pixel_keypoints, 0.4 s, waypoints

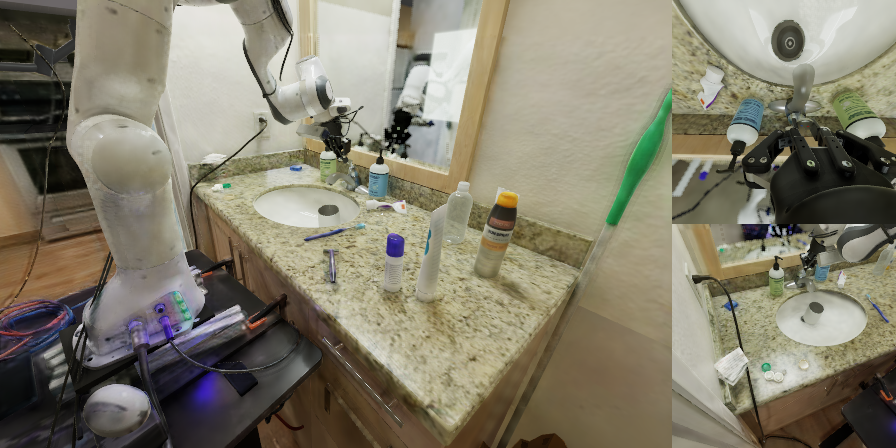R 24 -240 1048, 32 69 65, -63 -35 69, 28. Camera 383, 1 -89 -45

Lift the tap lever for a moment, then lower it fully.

R491373504504418512500416494
